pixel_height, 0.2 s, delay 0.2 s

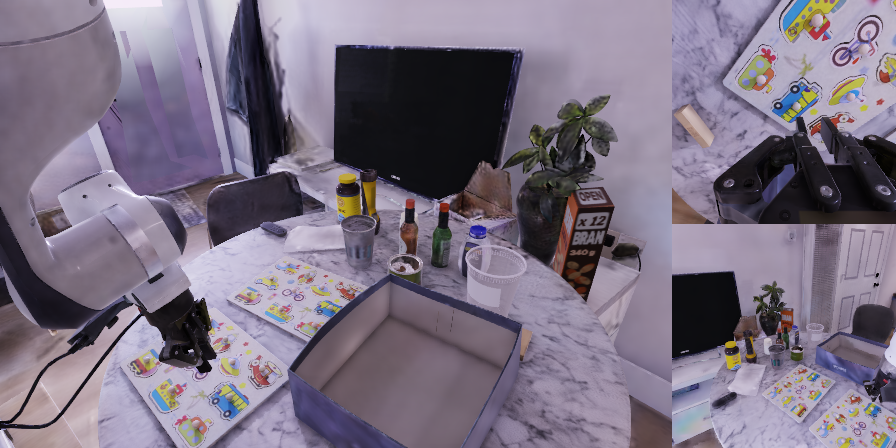R -255 500 456, 24 97 -1, 3 0 100, 23. Camera 599, -3 48 88, 100 6 0

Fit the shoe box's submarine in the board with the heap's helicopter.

R244307151501498493501
